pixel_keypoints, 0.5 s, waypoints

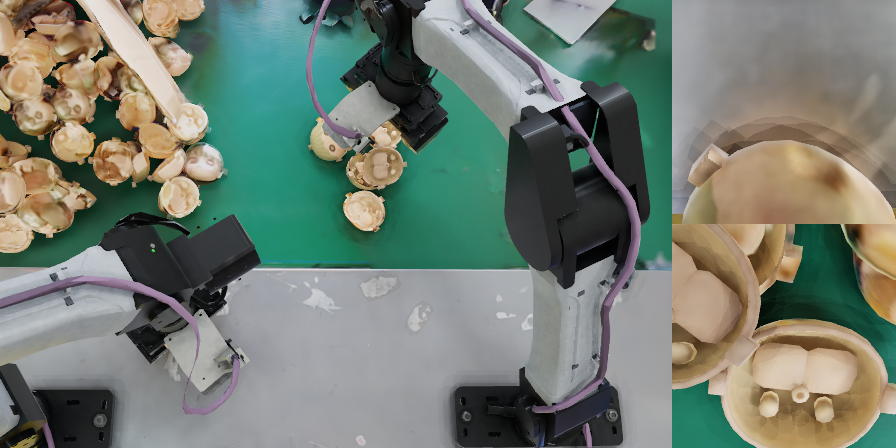R 67 -138 891, -7 30 95, -70 -70 16, 75. L -188 114 823, -10 29 95, -75 61 -26, 51. Camera 849, 6 -28 -96

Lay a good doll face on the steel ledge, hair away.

R560294549574392545520320543 L333611498319674498379600500
